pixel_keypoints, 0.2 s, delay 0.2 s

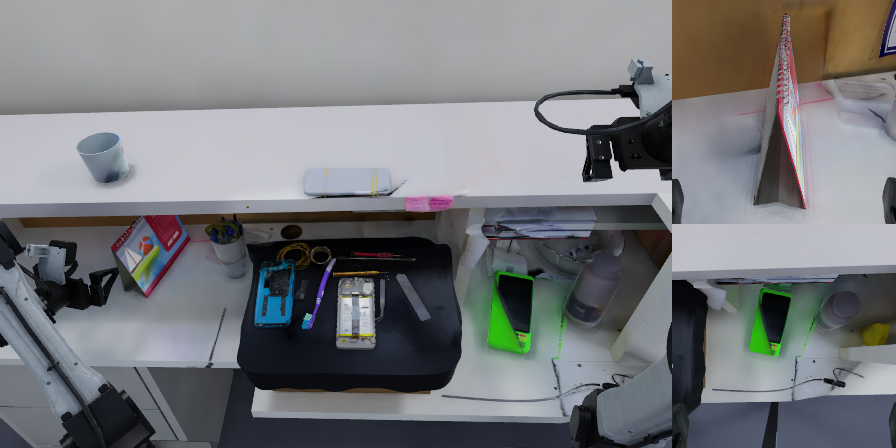R 386 -69 630, 6 30 95, 100 -1 -6, 98. L -500 93 974, 26 -41 87, 96 12 -23, 98. Camera 872, -3 -74 -67

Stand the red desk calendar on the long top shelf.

R845356500743424500835422500 L215607518286566513237551515
